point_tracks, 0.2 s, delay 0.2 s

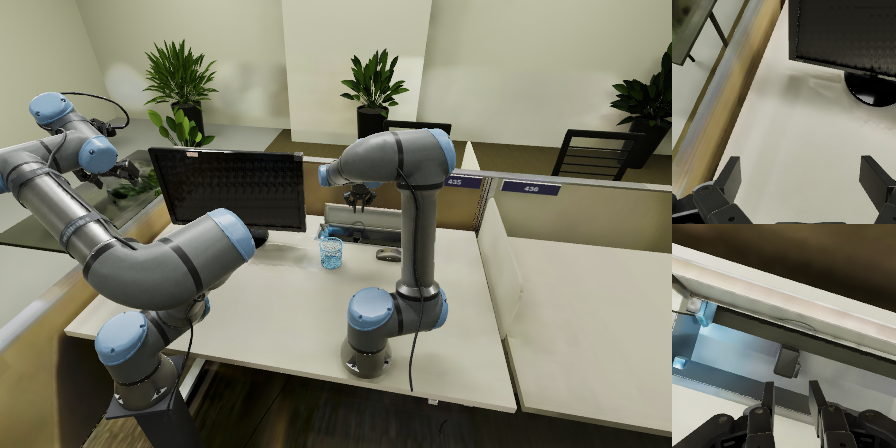R 94 -61 1465, -2 71 70, 99 -8 12, 28. L -632 -111 1016, -8 44 89, 99 -7 12, 88. Camera 921, 0 -82 -57
0: (360.6, 187.1, 1.381)
1: (352.8, 209.9, 1.462)
2: (364.0, 209.1, 1.468)
10: (97.1, 160.9, 0.909)
11: (138.6, 184.6, 1.023)
12: (99.2, 186.9, 1.009)

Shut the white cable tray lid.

0: (362.1, 186.3, 1.389)
1: (355.2, 209.4, 1.470)
2: (365.5, 206.5, 1.482)
